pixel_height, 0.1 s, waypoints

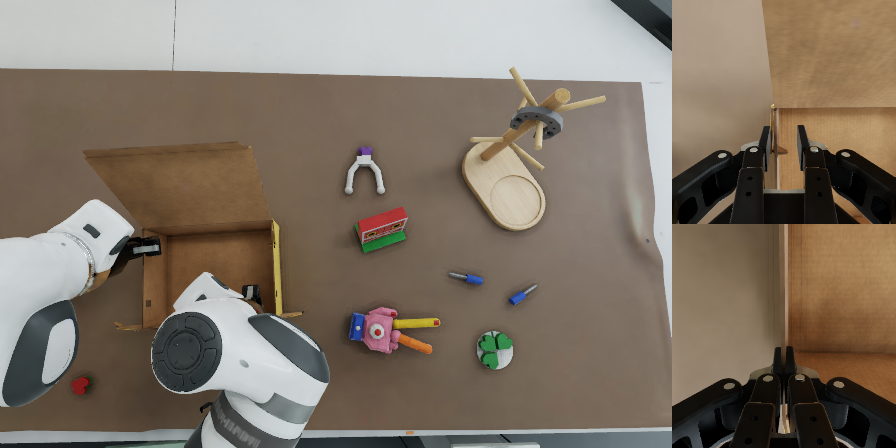R -127 671 -79, 0 100 -5, -6 5 100, 4. L -341 643 63, -1 97 24, 100 -1 7, 27. Camera 751, 2 99 15, 100 -2 0

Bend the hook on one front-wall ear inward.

R261320083498501500496 L125255145502501501501
